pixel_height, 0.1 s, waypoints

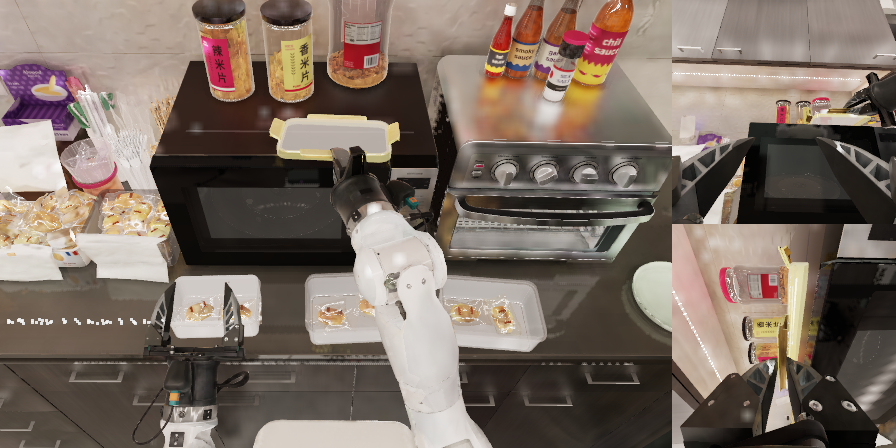R 4 509 596, -32 7 94, 0 100 -7, 5. L -203 614 402, 0 -47 88, 100 -3 -1, 76. Camera 854, 1 75 66, 100 -1 0

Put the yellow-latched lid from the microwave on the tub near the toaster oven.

R335148367526500498495
